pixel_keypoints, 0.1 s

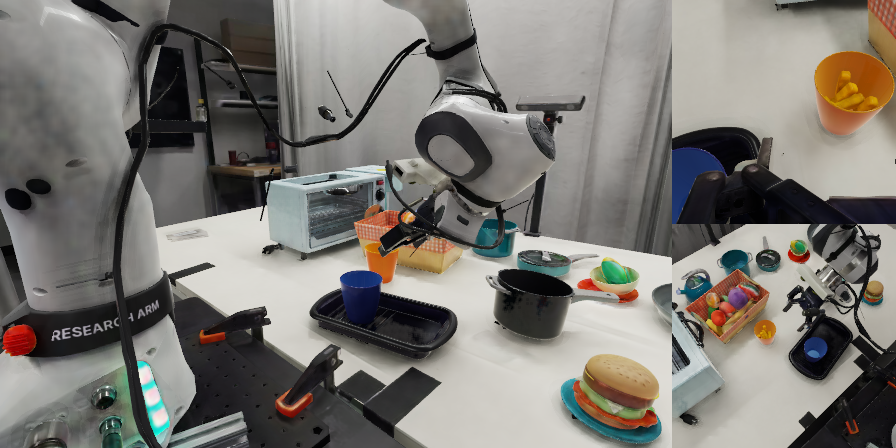R 125 50 740, -42 48 77, 82 -16 55, 88. Camera 351, -3 -97 -26

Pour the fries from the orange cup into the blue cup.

R600495533546543535581529527
